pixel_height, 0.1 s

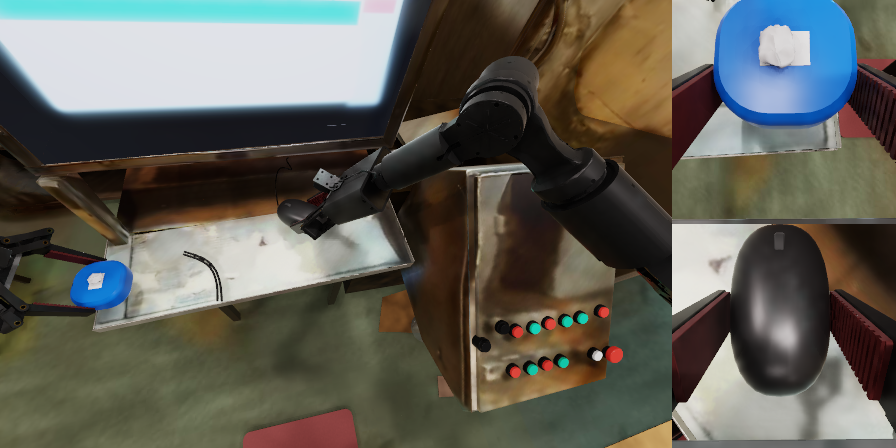R -14 470 287, -48 85 22, 42 1 91, 58. L -339 466 134, 56 82 10, 19 -1 -98, 73. Camera 544, 8 86 50, 100 -10 0

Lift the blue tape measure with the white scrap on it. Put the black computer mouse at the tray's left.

R278215068497503504486 L093286077500500500486
